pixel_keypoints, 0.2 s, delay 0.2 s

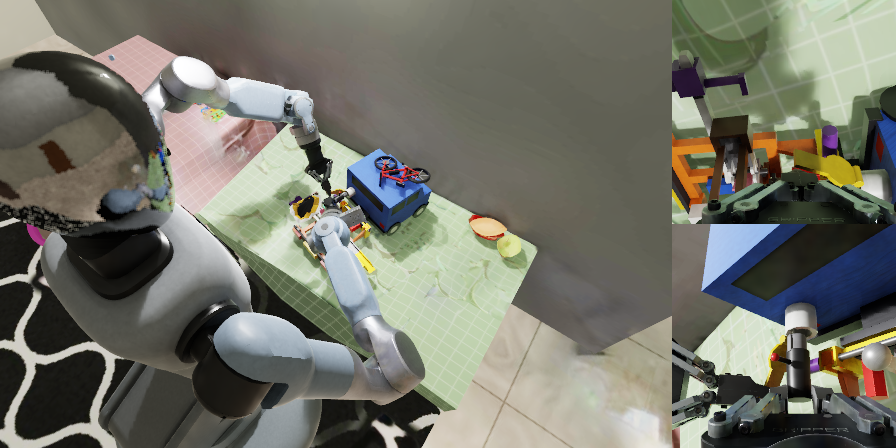R -5 -72 1267, 2 -34 94, 41 86 31, 19. L -21 -93 1285, 32 85 42, 85 -45 26, 0. Camera 1122, 0 -55 -84

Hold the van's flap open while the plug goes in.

R499484502499462504501471499 L481407500496456500491459500
